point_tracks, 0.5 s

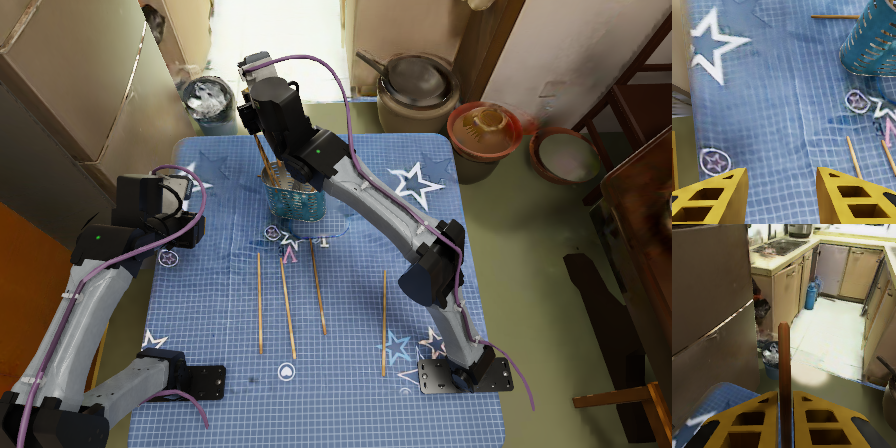R -151 -252 747, -42 -70 58, 90 -40 17, 3. L -303 -4 808, 7 -15 99, 99 11 -5, 33. Camera 920, 1 -47 -88
0: (276.9, 124.8, 0.677)
1: (250.0, 91.8, 0.745)
2: (261.6, 87.5, 0.749)
10: (156.8, 232.1, 0.690)
11: (199.7, 223.3, 0.807)
12: (174.2, 220.5, 0.810)

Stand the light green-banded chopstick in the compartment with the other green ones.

0: (274.4, 122.8, 0.686)
1: (249.5, 86.4, 0.750)
2: (259.5, 83.1, 0.753)
10: (156.9, 232.3, 0.690)
11: (199.8, 223.5, 0.807)
12: (174.2, 220.6, 0.810)
